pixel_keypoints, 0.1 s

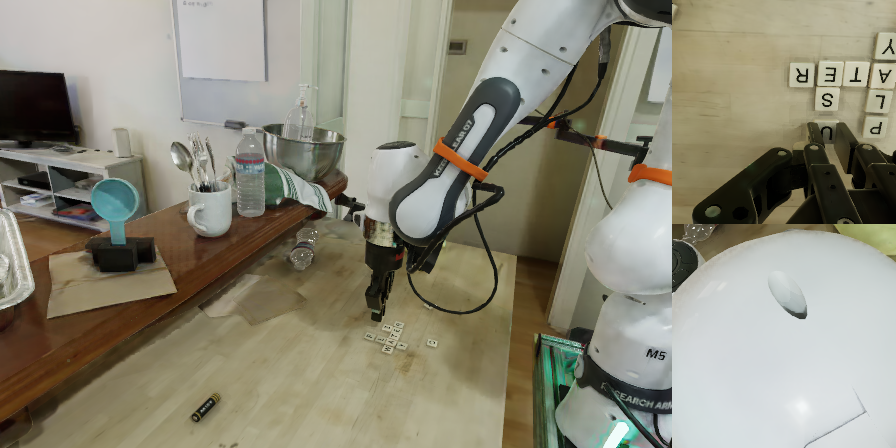R 86 181 849, -5 92 40, -38 35 -85, 17. Camera 518, 5 -92 -38

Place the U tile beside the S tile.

R544560505540633495537640512
